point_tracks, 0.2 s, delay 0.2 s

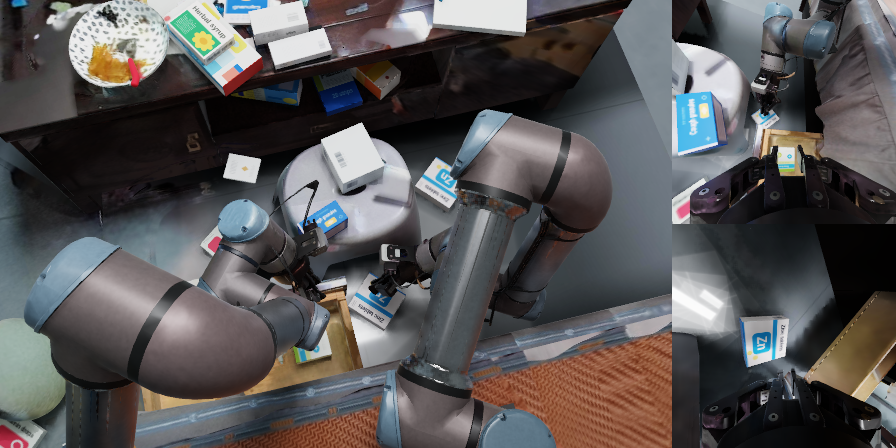R 94 147 1600, -62 40 67, -41 56 -72, 14. L -41 130 1352, 37 44 81, 26 79 -55, 32. Camera 1695, 0 -32 -95
0: (411.2, 268.1, 1.520)
1: (378.4, 281.8, 1.613)
2: (373.1, 290.8, 1.588)
10: (290.0, 265.6, 1.254)
11: (319.0, 300.5, 1.337)
12: (312.5, 278.3, 1.366)

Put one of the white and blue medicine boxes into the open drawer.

0: (405.0, 274.3, 1.540)
1: (373.6, 287.7, 1.633)
2: (368.4, 296.8, 1.609)
10: (290.0, 265.7, 1.254)
11: (318.9, 300.4, 1.338)
12: (312.5, 278.5, 1.366)
